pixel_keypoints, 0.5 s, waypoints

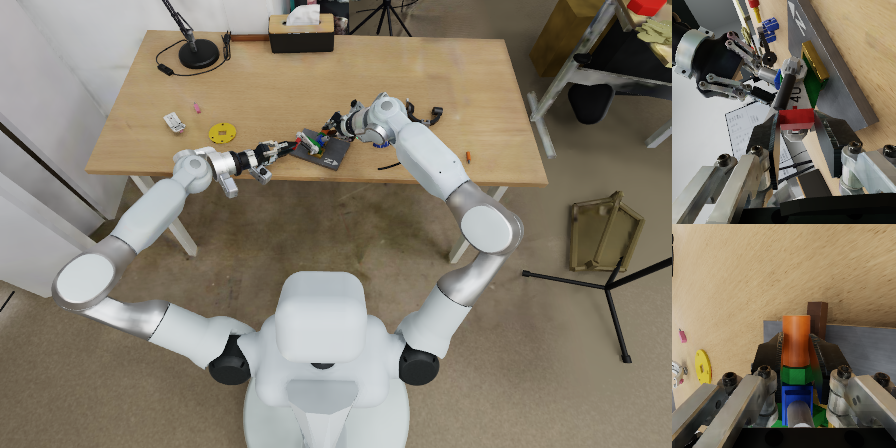R -31 -288 1100, -53 -11 84, 66 57 49, 20. L -126 -228 1049, 84 -35 42, -32 32 89, 25. Camera 877, 1 -48 -88

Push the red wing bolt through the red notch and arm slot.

R511354498484351494496370501 L420401500456390495459381505
